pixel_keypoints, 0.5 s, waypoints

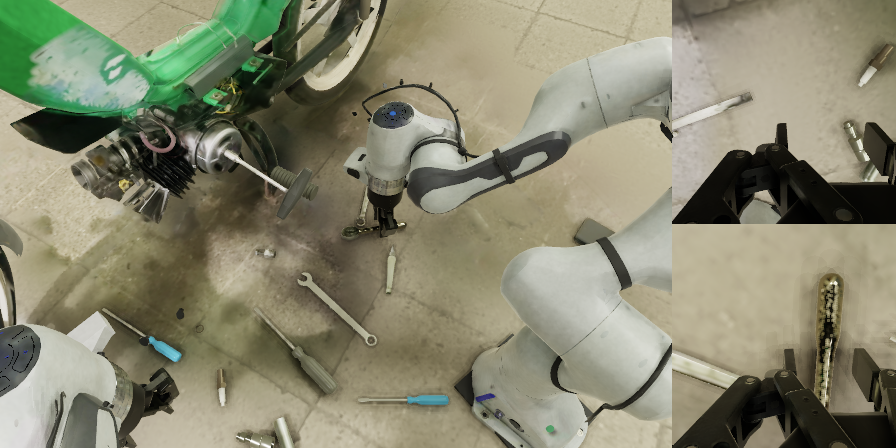R 106 2 1041, 2 55 84, 21 82 -54, 46. L -276 294 652, 0 53 85, 70 -61 38, 59. Camera 904, 0 -53 -85

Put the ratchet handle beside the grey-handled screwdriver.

R546461500539490499546521503 L280775501334769499292828502
